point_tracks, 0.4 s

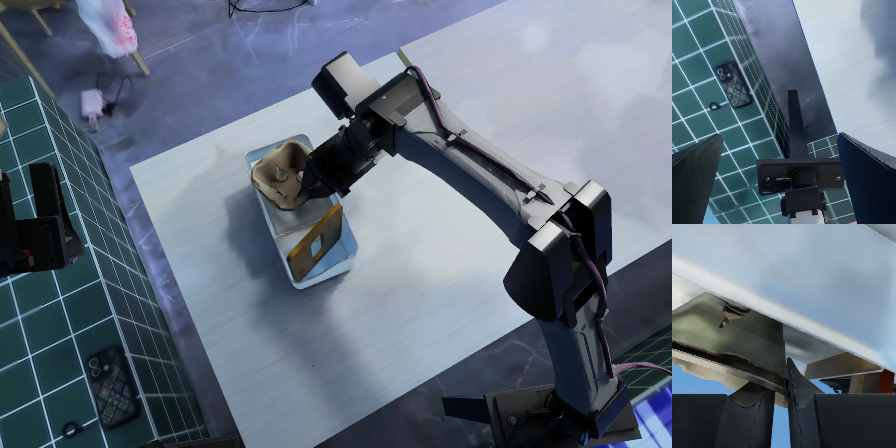R -46 -50 713, -44 32 84, 64 77 4, 7. L -330 28 486, -5 -10 99, 99 -11 4, 87. Camera 762, 0 -35 -94
0: (340.6, 159.5, 0.612)
1: (301.7, 186.0, 0.713)
2: (312.6, 199.1, 0.714)
10: (-55.2, 272.5, 0.367)
11: (84.5, 243.9, 0.488)
12: (-15.4, 255.0, 0.484)

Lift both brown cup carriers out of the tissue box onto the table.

0: (341.0, 158.7, 0.605)
1: (302.7, 186.4, 0.706)
2: (310.8, 196.1, 0.707)
10: (-55.2, 272.5, 0.367)
11: (84.5, 243.8, 0.488)
12: (-15.5, 254.9, 0.484)
